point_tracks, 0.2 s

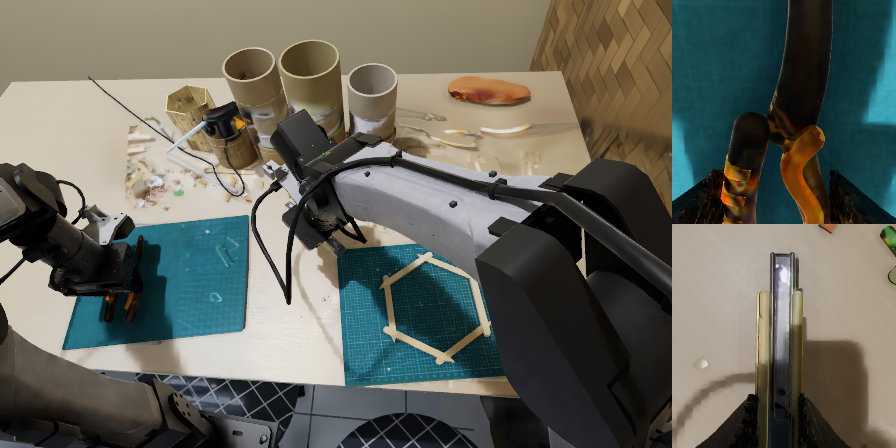R -37 3 605, -21 23 95, 73 -61 31, 21. L -355 106 604, 7 54 84, 99 -11 -2, 50. Camera 572, -8 -50 -86
0: (326.8, 205.6, 0.491)
1: (304.4, 233.5, 0.599)
2: (322.6, 218.5, 0.611)
10: (73.9, 253.8, 0.503)
11: (143.6, 285.7, 0.603)
12: (101.9, 290.1, 0.604)

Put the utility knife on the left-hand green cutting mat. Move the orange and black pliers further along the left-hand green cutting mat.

0: (267.4, 226.1, 0.472)
1: (267.6, 237.4, 0.589)
2: (279.0, 232.7, 0.592)
10: (75.1, 255.9, 0.507)
11: (148.2, 286.0, 0.607)
12: (99.3, 290.9, 0.609)
